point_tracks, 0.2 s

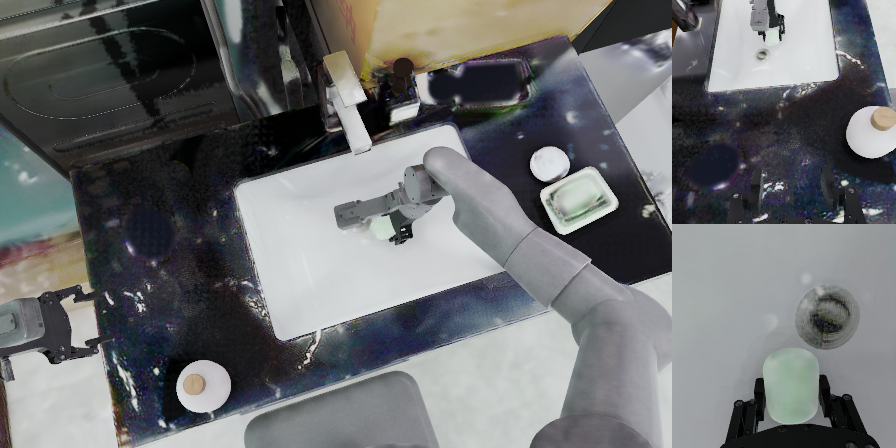R 112 3 1116, -18 29 94, -27 -93 23, 46. L -324 127 743, 64 -10 76, 33 93 -16, 52. Camera 1084, 0 -32 -95
0: (409.7, 206.5, 1.003)
1: (396.2, 240.7, 1.108)
2: (386.6, 210.2, 1.124)
10: (-5.1, 341.4, 0.652)
11: (101.3, 344.2, 0.737)
12: (87.4, 292.8, 0.749)

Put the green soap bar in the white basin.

0: (409.3, 206.6, 1.005)
1: (397.1, 245.0, 1.107)
2: (385.0, 207.2, 1.127)
10: (-5.0, 341.6, 0.652)
11: (101.3, 343.9, 0.737)
12: (87.5, 293.3, 0.749)
